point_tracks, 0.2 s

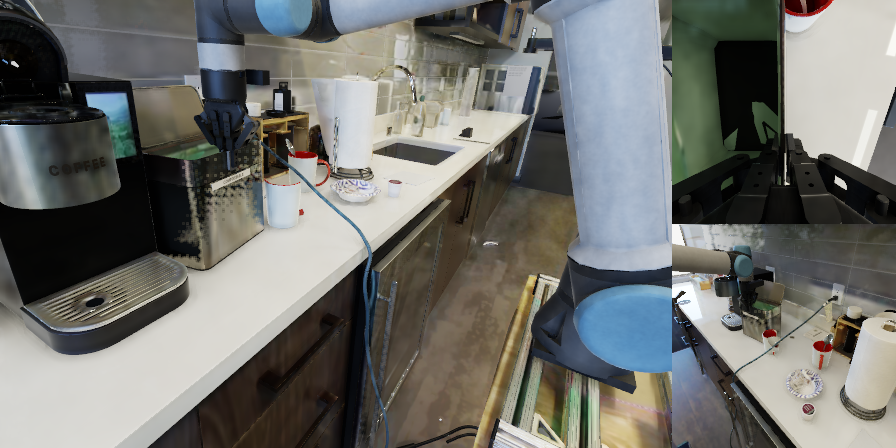R -200 -122 688, -5 91 41, 94 19 -30, 4. Camera 378, 6 -91 -41
0: (224.7, 91.4, 0.638)
1: (223.9, 158.1, 0.691)
2: (234.7, 159.9, 0.684)

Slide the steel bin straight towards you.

0: (224.7, 91.2, 0.637)
1: (224.7, 158.2, 0.690)
2: (233.7, 159.6, 0.684)
